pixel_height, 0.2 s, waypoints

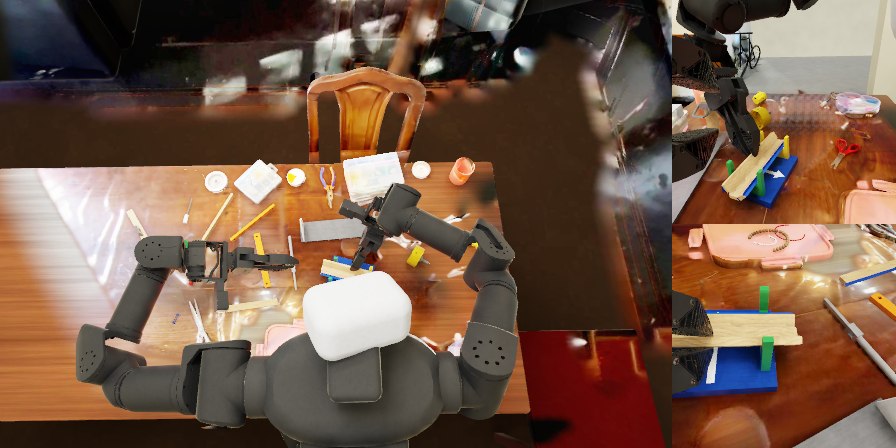R 50 1268 302, -39 80 -45, 22 56 80, 9. L -121 1088 268, 90 43 5, -43 90 -1, 33. Camera 1325, 0 94 33, 100 0 0

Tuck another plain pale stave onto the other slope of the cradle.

R353267057500500500504 L293264236500500500501
